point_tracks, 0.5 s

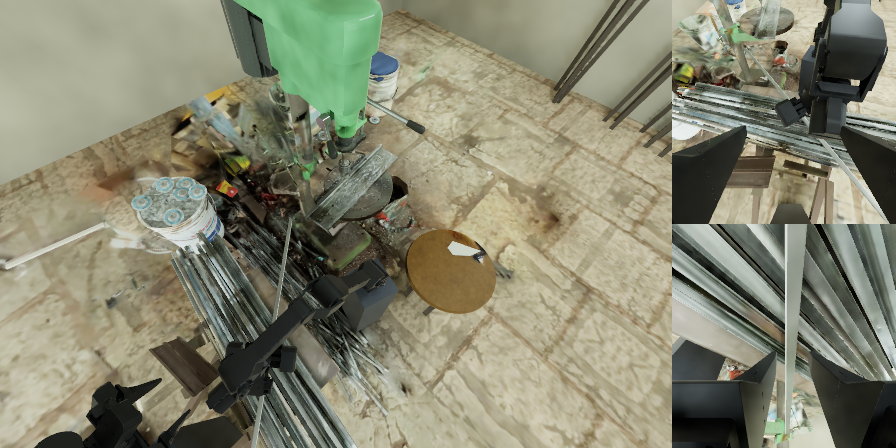R -201 368 810, -2 18 98, -100 -9 -1, 30. L -333 351 551, 44 -21 87, 80 53 -28, 86. Camera 896, 0 -51 -86
0: (256.9, 361.9, 0.692)
1: (275.9, 349.7, 0.811)
2: (259.2, 348.3, 0.810)
10: (98.0, 456.1, 0.447)
11: (186.9, 418.7, 0.536)
12: (153.4, 381.3, 0.566)

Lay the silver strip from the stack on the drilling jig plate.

0: (256.1, 362.6, 0.697)
1: (275.9, 350.6, 0.814)
2: (259.0, 349.6, 0.815)
10: (98.1, 456.1, 0.447)
11: (187.0, 418.7, 0.537)
12: (153.4, 381.3, 0.566)
